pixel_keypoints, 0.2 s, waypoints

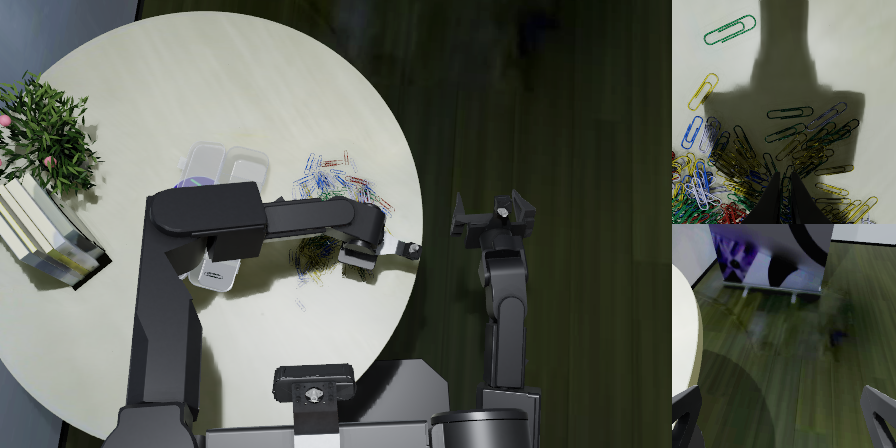R 278 -49 1369, -5 -80 60, 100 -6 1, 99. L 46 47 1397, -1 25 97, -26 93 -24, 6. Camera 1409, 0 -25 -97

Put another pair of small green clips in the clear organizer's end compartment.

R661540500619464500679458500 L513516485511547486514531485
